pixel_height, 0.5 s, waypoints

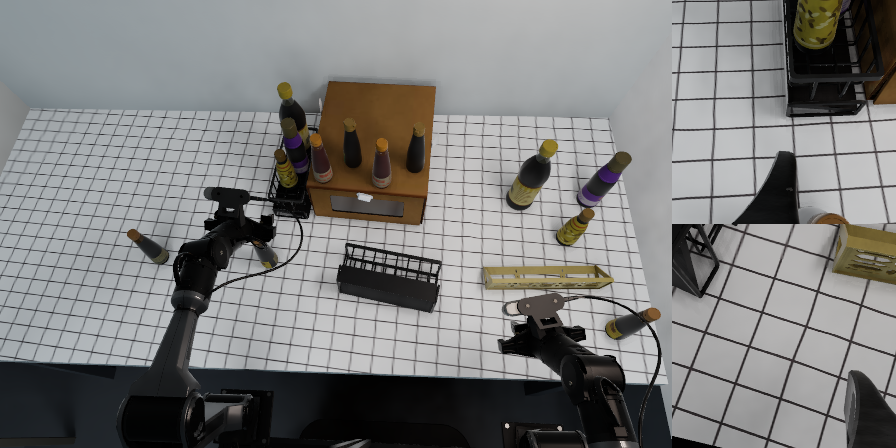R 275 851 182, -9 86 51, 99 1 16, 24. L -255 808 416, 13 72 68, 98 -1 -18, 68. Camera 1029, -9 90 43, 100 10 0

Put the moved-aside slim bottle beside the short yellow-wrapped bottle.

R523326178 L245249208492492502502
